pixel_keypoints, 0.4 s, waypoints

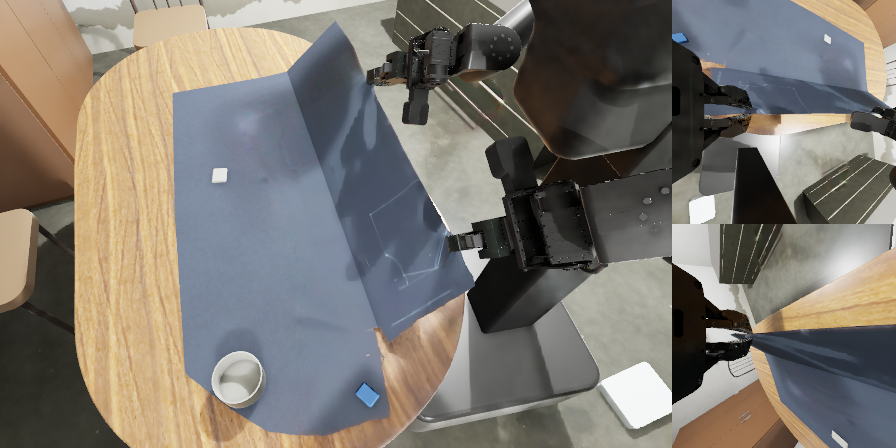R 95 -363 960, -41 -15 90, -91 3 -41, 9. L 221 32 684, -18 11 98, 96 -19 20, 9. Camera 749, 1 -58 -82

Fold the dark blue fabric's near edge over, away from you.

R537246433513265436506262438 L633503403597515417587517418
